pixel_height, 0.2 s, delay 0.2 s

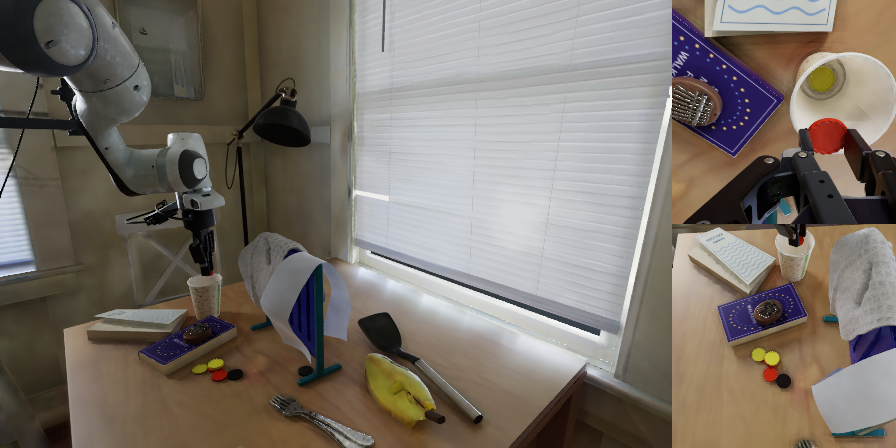R -340 336 880, 5 100 3, -7 -2 100, 30. Camera 481, 0 24 97, 100 1 0

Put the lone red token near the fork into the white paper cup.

R203267145497501506470
